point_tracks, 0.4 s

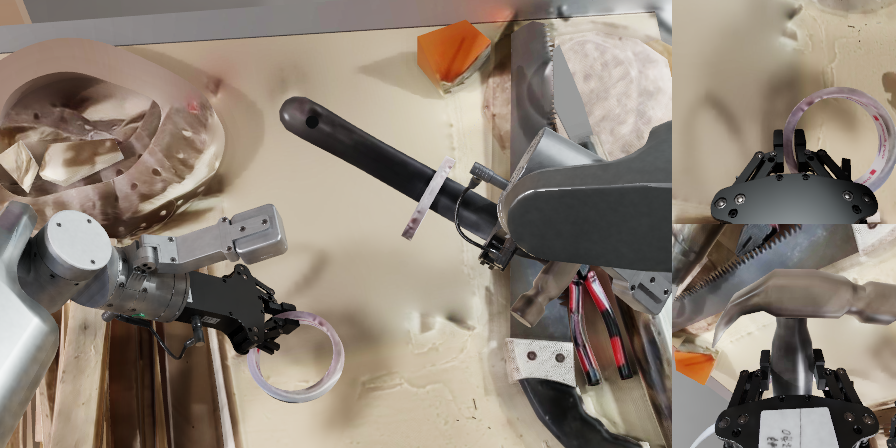R 163 5 888, 1 12 99, -50 86 -10, 37. L -53 96 942, 72 24 65, 22 81 -54, 10. Camera 983, 0 -34 -94
0: (528.7, 213.0, 0.769)
1: (519.0, 203.9, 0.891)
2: (490.3, 255.2, 0.885)
10: (186.9, 295.9, 0.864)
11: (286.7, 330.7, 0.934)
12: (281.0, 305.3, 0.951)

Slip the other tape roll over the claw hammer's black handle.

0: (528.8, 213.1, 0.769)
1: (509.8, 220.8, 0.889)
2: (499.8, 238.7, 0.887)
10: (138.6, 262.2, 0.848)
11: (252.5, 281.5, 0.913)
12: (244.7, 270.2, 0.928)
